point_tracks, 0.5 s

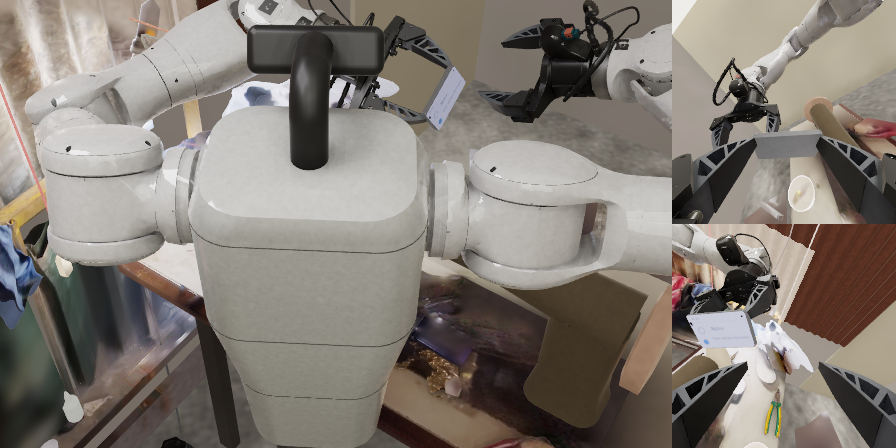R 235 -218 1187, -74 -14 65, 43 -85 31, 89. L 136 -183 1145, 89 42 -17, -44 89 -9, 83. Camera 1093, 0 -69 -72
0: (578.3, 73.8, 1.108)
1: (485.9, 102.7, 1.170)
2: (513.7, 42.4, 1.203)
10: (357.1, 58.1, 1.165)
11: (418.6, 124.5, 1.140)
12: (450.6, 59.4, 1.150)

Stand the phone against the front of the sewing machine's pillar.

0: (579.1, 66.3, 1.103)
1: (485.8, 97.3, 1.161)
2: (509.6, 33.2, 1.191)
10: (351.3, 47.5, 1.174)
11: (420.0, 101.9, 1.147)
12: (442.1, 45.2, 1.158)
